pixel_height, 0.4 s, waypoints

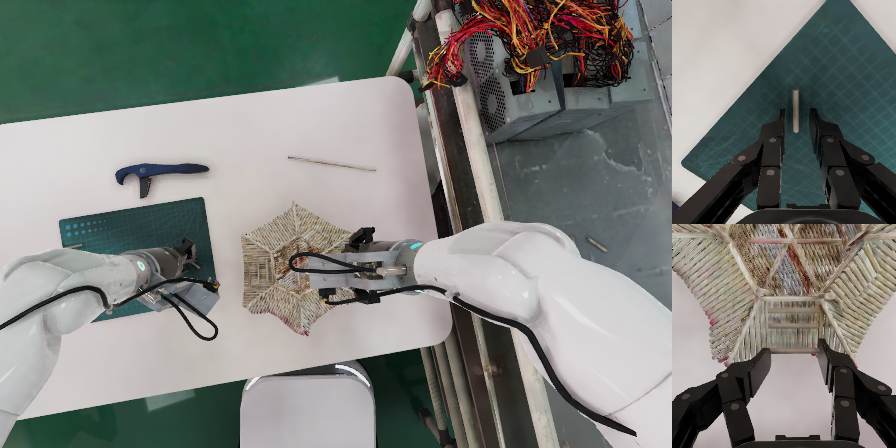R 74 726 -18, -24 97 -1, -8 -1 100, 39. L -244 844 -19, 3 100 4, -60 5 -80, 19. Camera 865, 7 100 7, 100 -7 0

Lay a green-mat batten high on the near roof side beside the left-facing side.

R350264133500501500498 L190262016500498500494
